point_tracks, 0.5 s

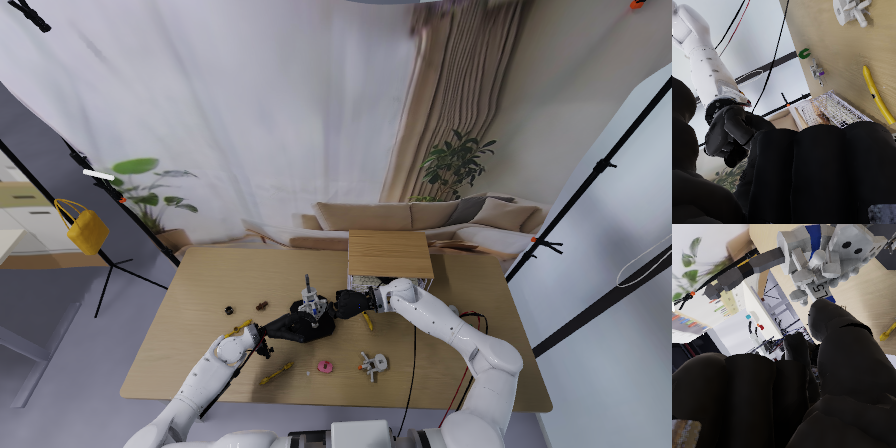R -4 286 1082, -52 40 76, 85 19 48, 16, tips 5 -132 204, 13 -150 195, -20 -127 106, -7 -125 94, 13 -116 90. L -98 366 1023, 91 24 -33, 41 -47 78, 62, tips -37 115 210, -17 194 209, -19 130 105, -5 128 94, 12 123 87. Camera 1270, 1 -67 -74
0: (353.9, 297.1, 0.992)
1: (330.5, 304.4, 1.074)
2: (339.3, 305.0, 1.091)
3: (0.005, -0.132, 0.204)
4: (0.013, -0.150, 0.195)
5: (-0.020, -0.127, 0.106)
6: (-0.007, -0.125, 0.094)
7: (0.013, -0.116, 0.090)
10: (276.4, 320.7, 1.063)
11: (312.4, 324.2, 1.056)
12: (300.5, 342.5, 0.991)
13: (-0.037, 0.115, 0.210)
14: (-0.017, 0.194, 0.209)
15: (-0.019, 0.130, 0.105)
16: (-0.005, 0.128, 0.094)
17: (0.012, 0.123, 0.087)

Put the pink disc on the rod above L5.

0: (353.9, 297.1, 0.992)
1: (330.2, 304.4, 1.073)
2: (339.7, 305.0, 1.092)
3: (0.006, -0.133, 0.204)
4: (0.013, -0.150, 0.194)
10: (285.0, 326.0, 1.082)
11: (319.4, 336.6, 1.079)
12: (305.1, 356.2, 1.022)
